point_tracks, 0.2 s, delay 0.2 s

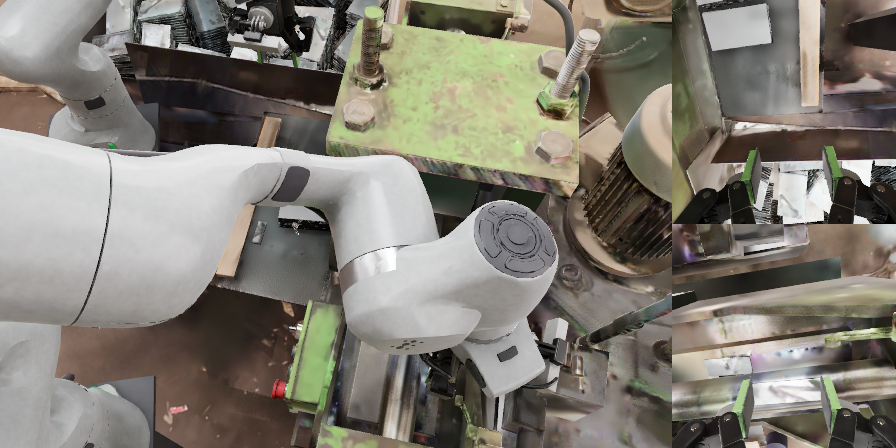R 139 174 740, 0 48 88, -31 83 -45, 62. L -105 -302 1029, 1 49 87, -98 -15 9, 59. Camera 974, 0 -49 -87
0: (458.9, 327.7, 0.635)
1: (448.4, 328.2, 0.759)
2: (434.3, 386.6, 0.722)
10: (271.7, 4.4, 0.925)
11: (257.6, 56.2, 1.033)
12: (300.0, 61.7, 1.026)

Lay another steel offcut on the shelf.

0: (390.0, 313.3, 0.628)
1: (386.7, 330.8, 0.743)
2: (377.8, 359.9, 0.724)
10: (271.8, 4.5, 0.925)
11: (257.5, 56.2, 1.033)
12: (300.1, 61.7, 1.026)
